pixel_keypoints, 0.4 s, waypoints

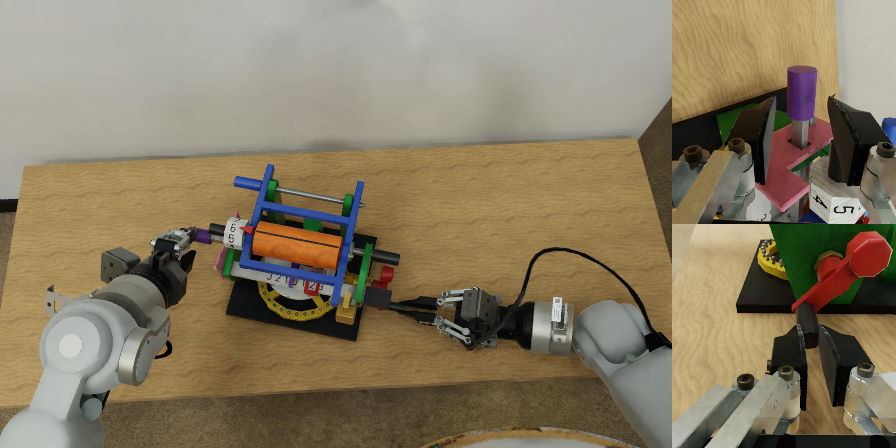R 107 130 1001, -94 -8 32, 21 -90 39, 14. L -206 27 934, 14 -34 93, 16 -92 -36, 36. Camera 1214, 0 -41 -91

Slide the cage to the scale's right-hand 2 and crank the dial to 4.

R648640500568634503570616497 L331572522365494519362550520
